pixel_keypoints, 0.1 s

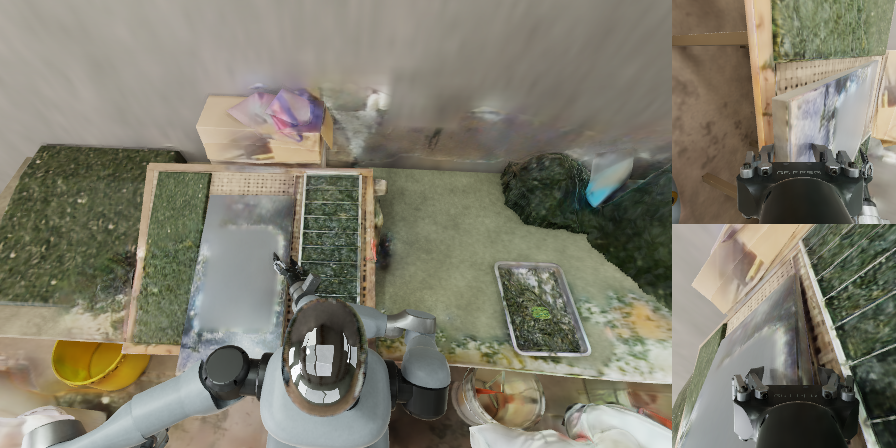R -207 125 1371, -41 -54 73, 72 30 63, 75. L -469 499 1220, 30 -49 82, 1 -86 -51, 54. Camera 1388, 1 -54 -84

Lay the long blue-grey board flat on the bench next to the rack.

R457575504435541501458551506 L343760500365710509367718492
